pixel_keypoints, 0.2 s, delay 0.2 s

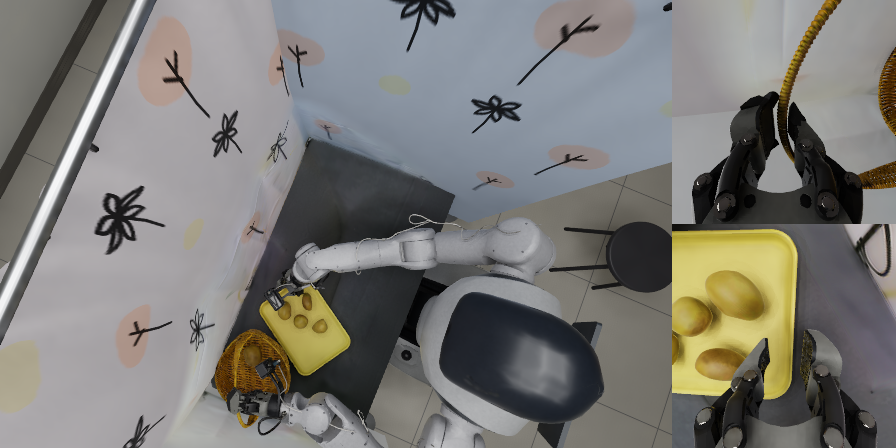R -173 227 1293, -44 47 77, -60 -79 14, 32. L -285 477 1017, -98 -8 18, 17 9 98, 8. Camera 1371, 0 -11 -99

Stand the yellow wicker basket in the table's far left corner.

R463578500454604501447590499 L438763515400753514397755523
